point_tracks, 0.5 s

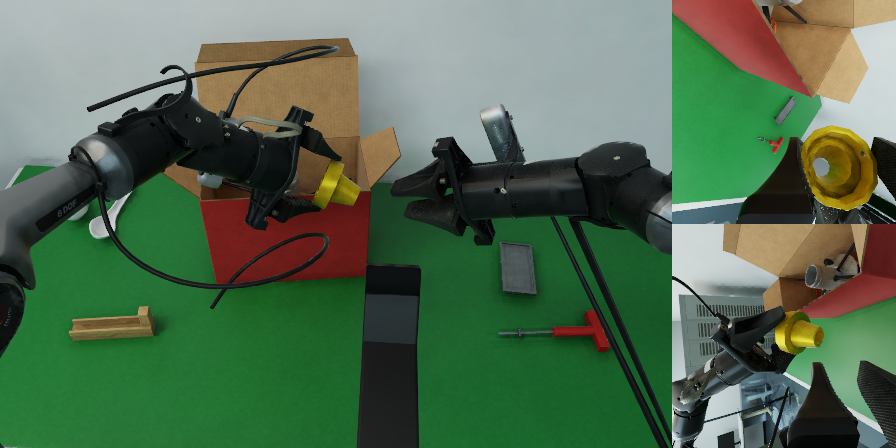R 86 -29 713, -80 4 60, 46 67 58, 31. L -21 -54 760, 64 14 76, 39 -91 -17, 59. Camera 752, 0 -71 -70
0: (512.5, 191.5, 0.641)
1: (402.1, 183.1, 0.698)
2: (419.5, 213.8, 0.727)
10: (245.8, 158.4, 0.669)
11: (331.8, 149.6, 0.753)
12: (306.8, 209.1, 0.766)

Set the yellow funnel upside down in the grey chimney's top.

0: (504.9, 192.9, 0.652)
1: (401.0, 188.6, 0.717)
2: (419.3, 200.6, 0.745)
10: (243.1, 135.5, 0.681)
11: (317.5, 142.0, 0.776)
12: (285.1, 174.5, 0.794)
